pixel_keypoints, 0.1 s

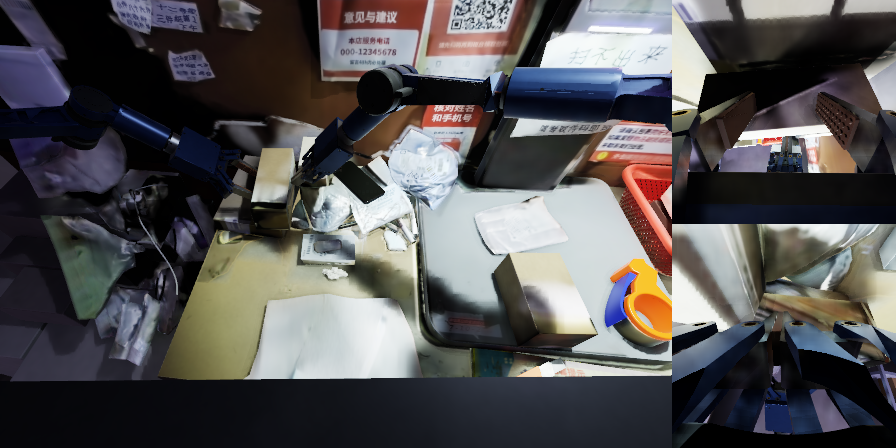R -91 -105 755, -61 38 70, 0 88 -47, 0. L -197 -95 760, 71 36 60, -1 -85 52, 61. Base. Head 0 53. Camera 648, 0 -60 -80

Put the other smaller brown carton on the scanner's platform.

R490391495461426496461436496 L370402494421420493417457498 B500500500 E500500
